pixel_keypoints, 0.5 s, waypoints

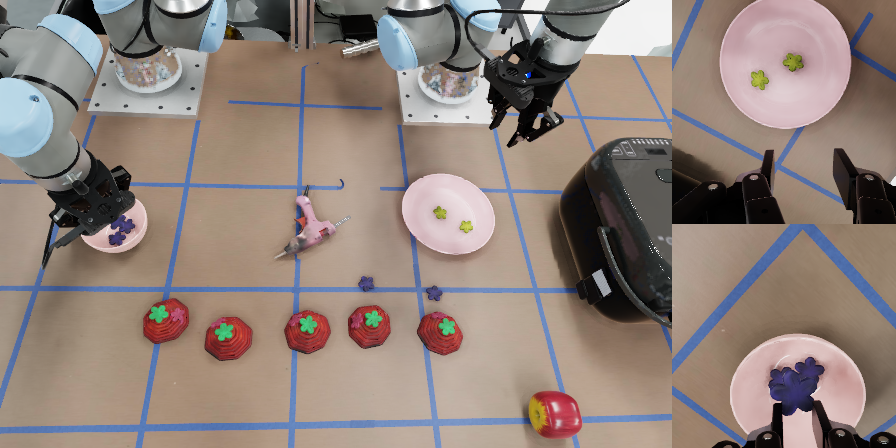R -406 -19 773, -15 34 93, -69 64 -35, 23. L 298 -162 767, -7 49 87, -52 -76 38, 44. Camera 802, 7 -49 -87

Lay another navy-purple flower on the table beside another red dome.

R334511500354547491344558500 L699285500656348499678381501
